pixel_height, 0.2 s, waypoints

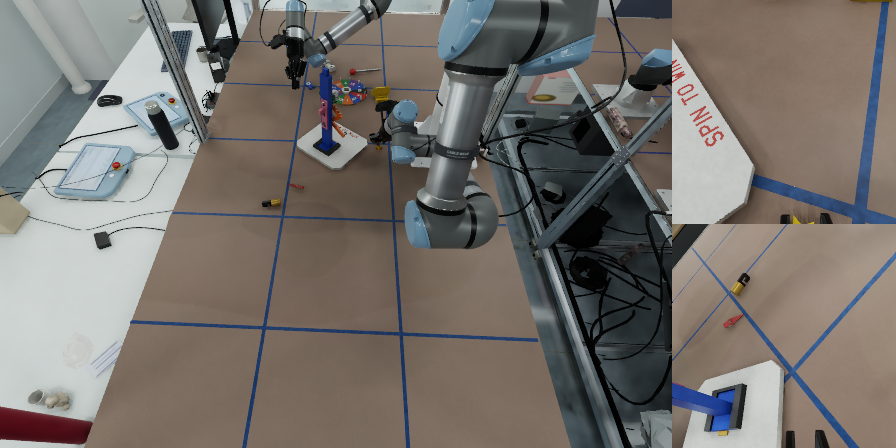R -169 859 1308, 0 66 -75, -63 58 51, 17. L 186 964 1080, -13 86 50, 97 1 25, 23. Camera 1006, 0 82 57, 100 0 0

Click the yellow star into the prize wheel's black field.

R296085148500500500499 L379142031500500500499
